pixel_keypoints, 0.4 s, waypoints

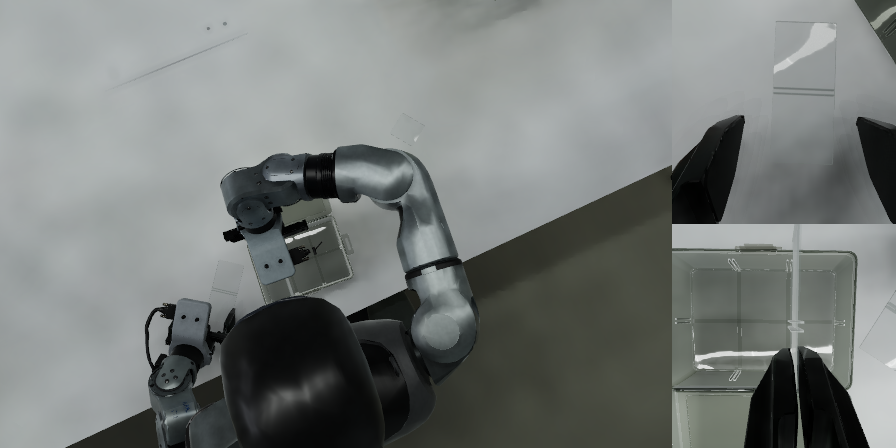R -94 45 752, 13 49 86, -95 32 -4, 2. L -212 147 806, 13 -51 85, 98 21 -3, 64. Camera 864, 1 -11 -99

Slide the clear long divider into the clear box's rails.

R421485510447539508437544508 L352708500404638500354621499
